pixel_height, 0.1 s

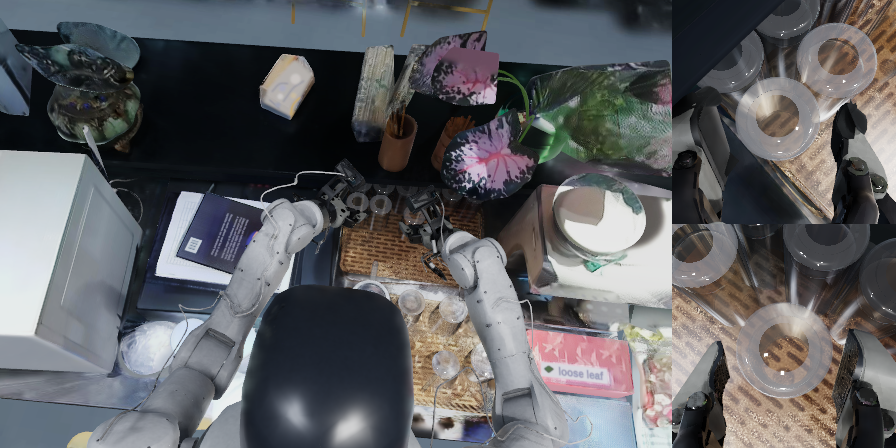R 214 1168 567, -40 59 70, 87 0 50, 72. L 74 1152 600, 63 57 53, 64 0 -77, 66. Camera 1276, 2 90 43, 100 -2 0

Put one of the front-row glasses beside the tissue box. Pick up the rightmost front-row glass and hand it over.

R414218107500501500461 L357202123500500501460
